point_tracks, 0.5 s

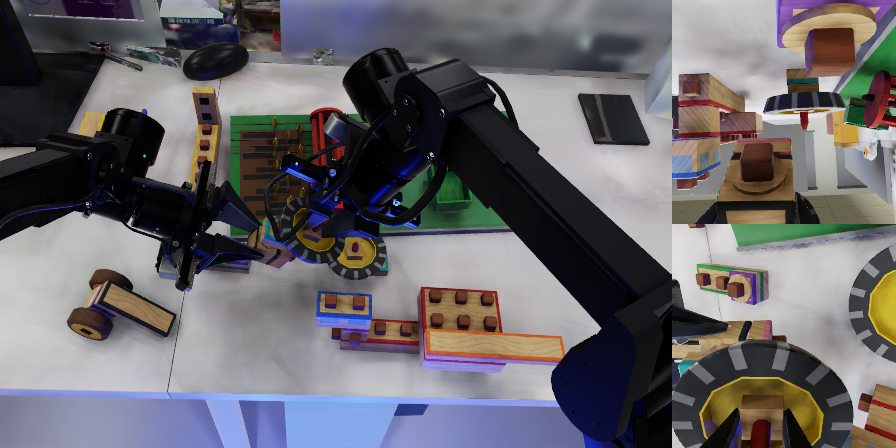R -21 4 673, -54 47 70, 84 36 41, 20. L -97 21 710, 84 32 44, 4 -84 54, 31. Camera 700, 5 -57 -82
0: (379.5, 172.1, 0.590)
1: (302.5, 221.4, 0.665)
2: (332.0, 233.7, 0.681)
10: (160.1, 208.3, 0.657)
11: (258.6, 224.0, 0.724)
12: (253.8, 260.0, 0.696)

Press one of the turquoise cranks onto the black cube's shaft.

0: (384.2, 174.2, 0.592)
1: (314.6, 226.4, 0.671)
2: (329.4, 232.5, 0.680)
10: (160.4, 208.4, 0.657)
11: (257.8, 234.5, 0.714)
12: (255.8, 248.7, 0.704)
